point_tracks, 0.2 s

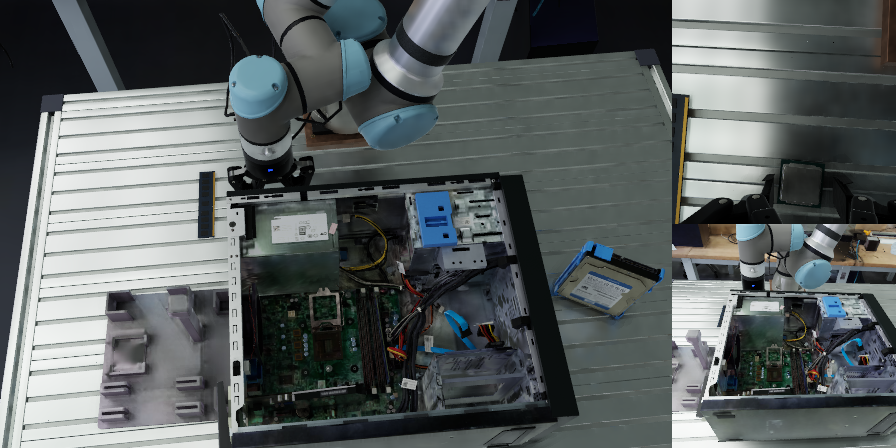R -104 -46 1103, 0 46 89, 99 -14 7, 52. Camera 974, 0 -46 -89
0: (269.3, 158.8, 0.996)
1: (254.9, 199.9, 1.100)
2: (296.3, 194.3, 1.106)

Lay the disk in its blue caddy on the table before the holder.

0: (280.8, 135.4, 0.940)
1: (264.7, 182.8, 1.042)
2: (307.6, 173.5, 1.050)
